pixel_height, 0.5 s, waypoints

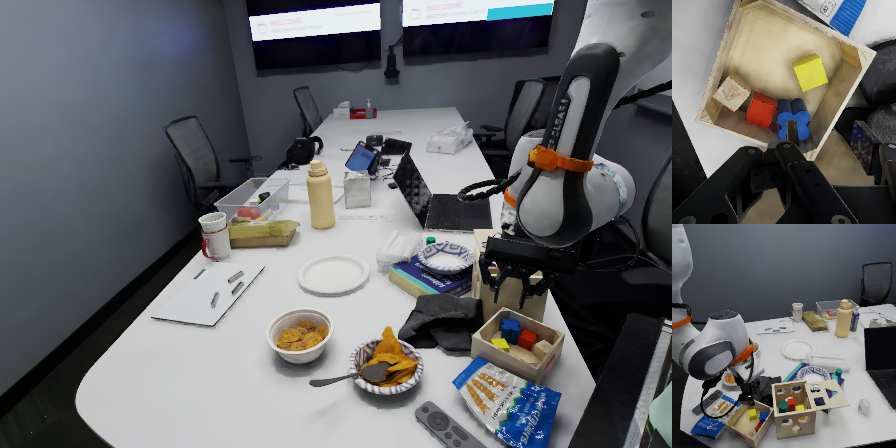R 310 494 637, -4 100 7, -91 -7 42, 44. Camera 626, -4 42 91, 100 8 0

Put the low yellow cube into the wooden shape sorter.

R507326086505454502501
